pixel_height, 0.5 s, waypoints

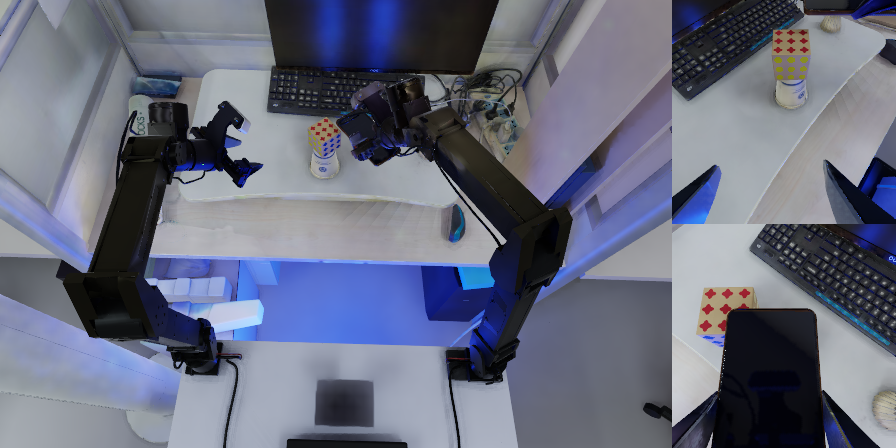R 80 698 576, -41 73 54, 80 0 60, 72. L -177 692 517, 59 63 50, 65 -1 -76, 77. Camera 930, 1 89 46, 100 -1 0

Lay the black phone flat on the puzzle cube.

R347128231500498500483 L247155238500500500501
